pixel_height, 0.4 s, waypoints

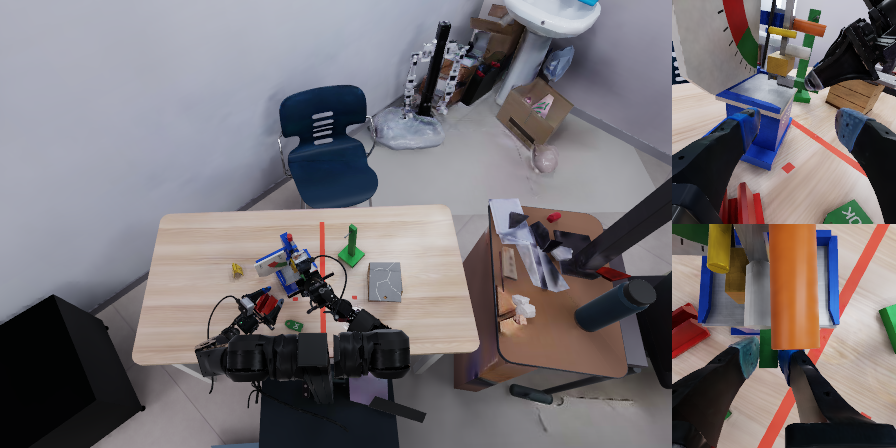R -111 1241 500, -33 76 56, 87 1 50, 14. L -206 1234 441, 69 -10 72, 70 -15 -69, 60. Camera 1368, 0 87 50, 100 0 0

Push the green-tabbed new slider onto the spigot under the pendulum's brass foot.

R303276127500499501486 L276294133499500500501
